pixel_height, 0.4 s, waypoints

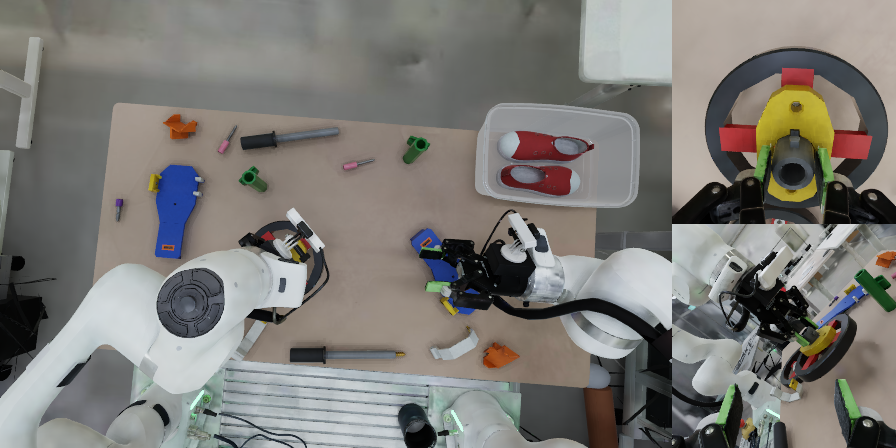R 161 609 -50, -100 0 8, 6 71 70, 72. L -114 683 -43, 11 99 3, 61 -4 -79, 35. Camera 819, 0 100 5, 100 0 0

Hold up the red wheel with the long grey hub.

R412267210500500500499 L292263158515519454465
